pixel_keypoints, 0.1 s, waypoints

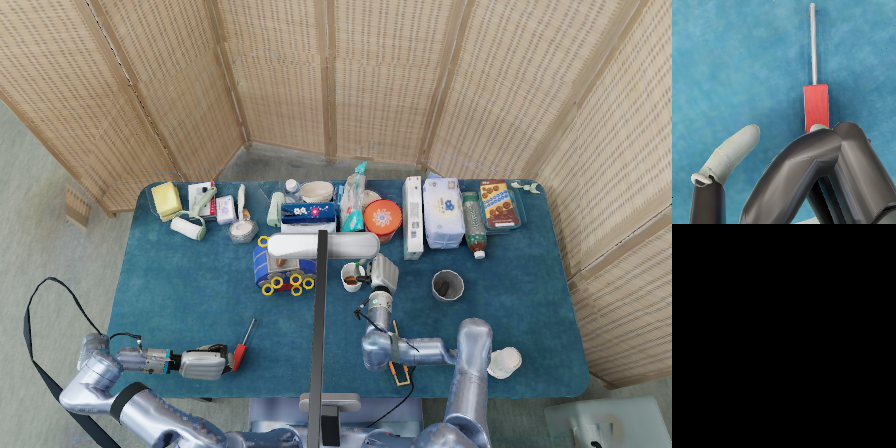R 60 117 1225, -74 -17 65, 52 -76 39, 8, tips -7 96 110, -23 112 141, -32 79 99, -43 85 79, -59 88 69. L -312 347 1201, 11 6 99, 91 39 -12, 38, tips 15 91 123, 34 129 144, 27 81 76, 46 85 70, 60 86 57. Camera 1303, -1 -45 -89

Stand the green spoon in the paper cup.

R556585524520572524523565521t500500500i500500500 L369706501397698500376682501t500501499i500499500
